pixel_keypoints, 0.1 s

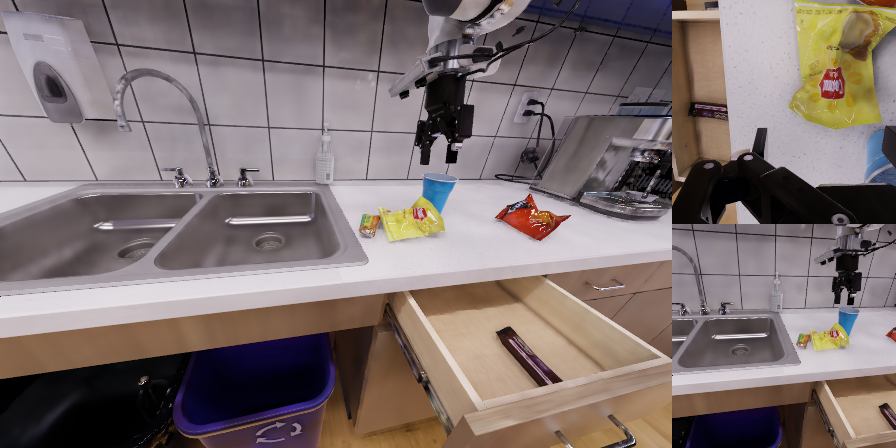R 225 -134 475, -1 97 24, -22 -23 95, 83. Camera 441, 5 -89 -46

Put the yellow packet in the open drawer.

R582378635585455620569451616
